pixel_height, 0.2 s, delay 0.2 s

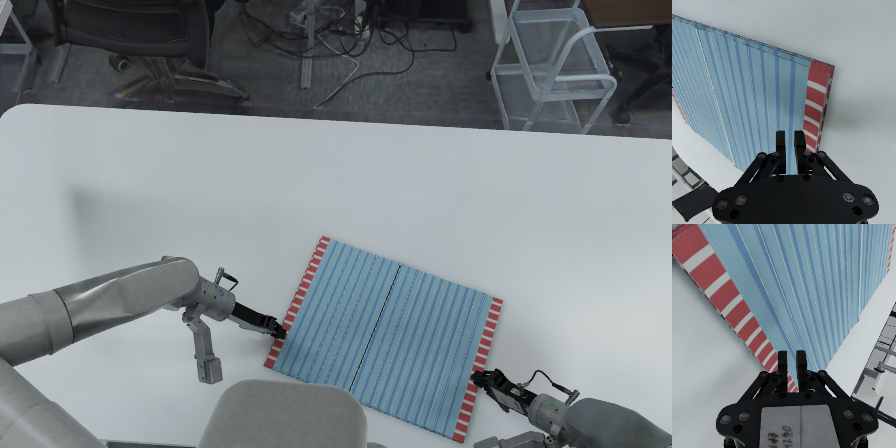R 278 1130 283, -53 66 53, -45 -75 48, 8. L -102 1134 374, 65 76 -10, -71 65 27, 8. Camera 1176, 1 88 48, 100 -1 0

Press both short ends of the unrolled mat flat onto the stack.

R509379091500500499525 L261314090501500500526
